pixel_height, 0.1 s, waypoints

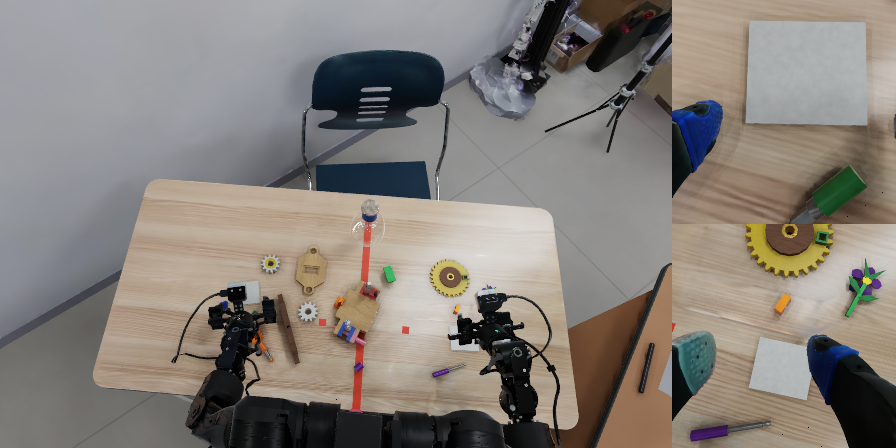R 327 1099 302, -10 77 63, 99 0 16, 49. L -226 1232 373, -9 72 69, 99 -1 13, 93. Camera 1249, 1 90 44, 100 -1 0

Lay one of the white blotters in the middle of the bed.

R472315150500500500501 L246301011500500501501
